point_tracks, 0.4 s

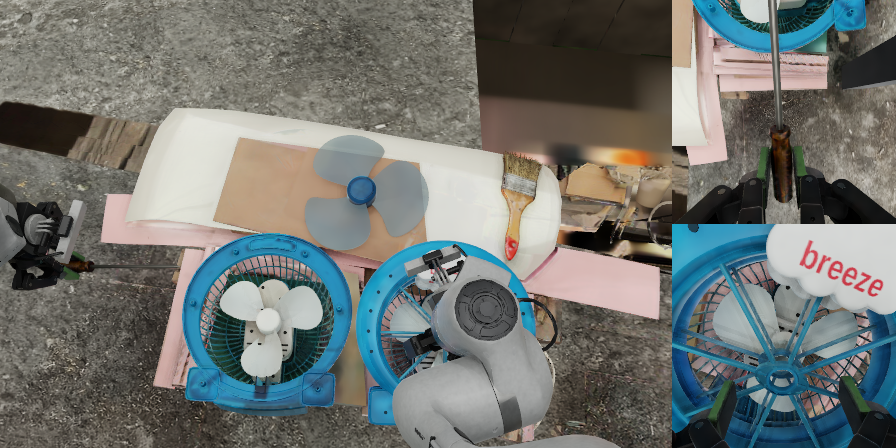R 178 172 1088, 4 23 97, 92 -38 5, 86. L -397 62 1038, 30 41 86, -12 91 -39, 19. Camera 1261, 0 -40 -92
0: (460.0, 327.1, 0.972)
1: (418.8, 346.8, 1.085)
2: (480.4, 320.7, 1.091)
10: (14.4, 233.2, 0.935)
11: (67.1, 277.5, 1.031)
12: (74.1, 253.2, 1.046)

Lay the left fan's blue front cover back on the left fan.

0: (455.1, 325.6, 0.979)
1: (414.9, 345.3, 1.093)
2: (476.7, 320.5, 1.098)
10: (14.4, 233.2, 0.935)
11: (68.8, 271.6, 1.034)
12: (72.5, 258.9, 1.042)
